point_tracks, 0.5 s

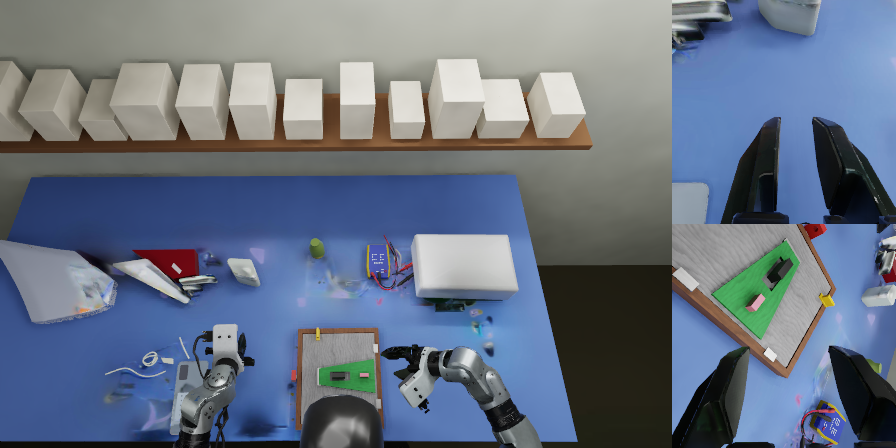R 120 299 933, -71 21 68, -51 -82 -28, 52. L -229 262 1008, 0 -37 93, 100 -1 0, 20. Camera 1095, -1 -46 -89
0: (440.4, 363.8, 0.852)
1: (399.7, 375.2, 0.943)
2: (383.9, 350.8, 0.923)
10: (225.3, 372.0, 0.896)
11: (246.0, 336.5, 1.008)
12: (228.8, 336.7, 1.008)

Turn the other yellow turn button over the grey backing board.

0: (419.3, 361.2, 0.833)
1: (382.0, 362.9, 0.934)
2: (364.5, 362.9, 0.899)
10: (225.4, 372.8, 0.896)
11: (246.6, 337.3, 1.007)
12: (229.4, 337.2, 1.008)
